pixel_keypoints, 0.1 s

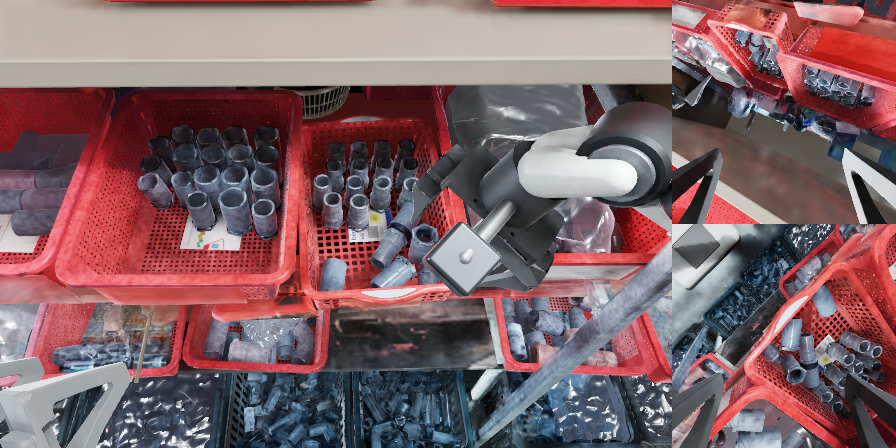R 119 22 480, -32 48 82, -72 -69 11, 89. L -183 104 321, 40 -30 87, -89 9 44, 89. Camera 600, 1 -58 -81

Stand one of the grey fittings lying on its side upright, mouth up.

R665438554639585543567474558 L092876604210711569297726556
